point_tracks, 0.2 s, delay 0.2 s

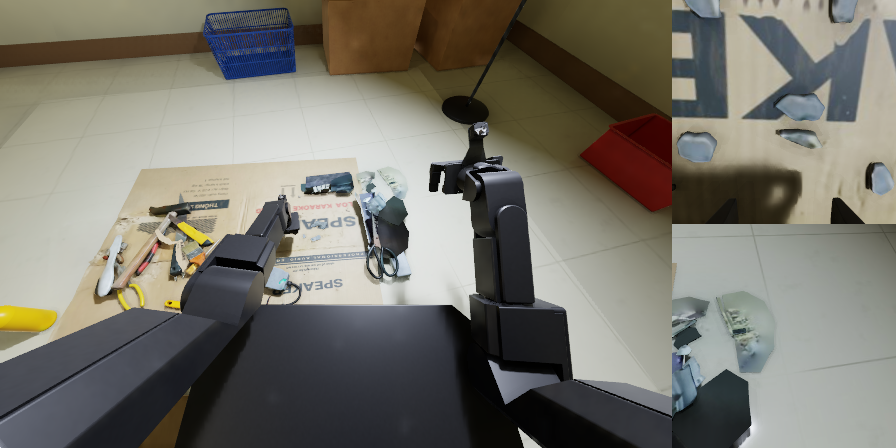R 290 -135 528, 8 -43 90, 99 -7 -12, 99. L -174 32 794, 2 43 90, 99 -14 4, 39. Base. Camera 743, 0 -50 -86
0: (478.4, 181.7, 0.420)
1: (428.2, 171.7, 0.535)
2: (479.2, 167.1, 0.520)
10: (281.1, 217.8, 0.686)
11: (297.1, 231.6, 0.795)
12: (281.3, 233.8, 0.792)
base: (0.000, 0.000, 0.000)

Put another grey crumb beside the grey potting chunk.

0: (478.4, 181.8, 0.420)
1: (428.1, 171.7, 0.535)
2: (479.2, 167.1, 0.520)
10: (274.6, 217.8, 0.685)
11: (291.6, 232.1, 0.793)
12: (275.4, 233.8, 0.792)
